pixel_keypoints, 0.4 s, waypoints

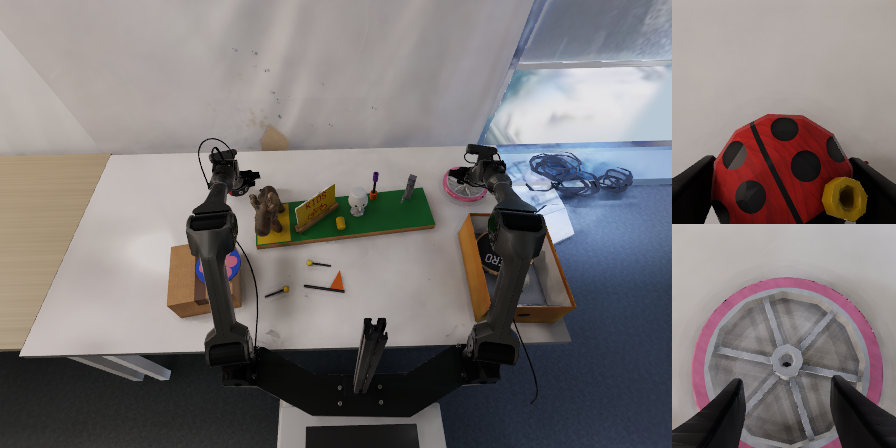R 442 -149 1147, 13 -2 99, 98 17 -12, 49. L -333 -133 1174, -14 8 99, 96 -24 16, 74. Camera 966, -1 -55 -84

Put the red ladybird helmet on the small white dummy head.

R643426500620430500646435499 L437404435453417437436418449
